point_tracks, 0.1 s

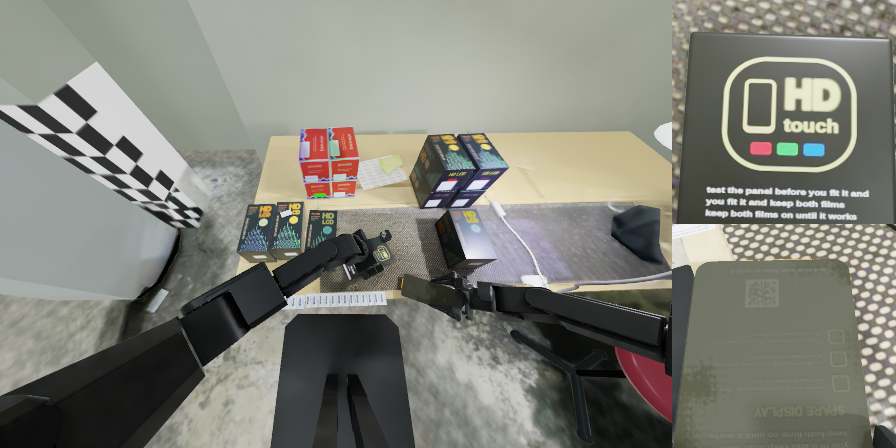R 295 206 564, -72 11 68, 33 -81 48, 71. L 116 107 632, 51 24 83, 38 80 -47, 98. Base. Camera 627, 0 -50 -87
0: (484.8, 299.1, 0.482)
1: (433.0, 308.3, 0.542)
2: (435.4, 278.1, 0.586)
10: (355.4, 251.5, 0.532)
11: (379.2, 271.9, 0.604)
12: (362.6, 241.0, 0.659)
base: (0.000, 0.000, 0.000)

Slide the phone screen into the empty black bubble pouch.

0: (484.8, 299.1, 0.482)
1: (433.1, 307.3, 0.543)
2: (435.3, 279.0, 0.584)
10: (356.3, 251.4, 0.531)
11: (380.2, 272.1, 0.602)
12: (363.4, 240.7, 0.658)
base: (0.000, 0.000, 0.001)
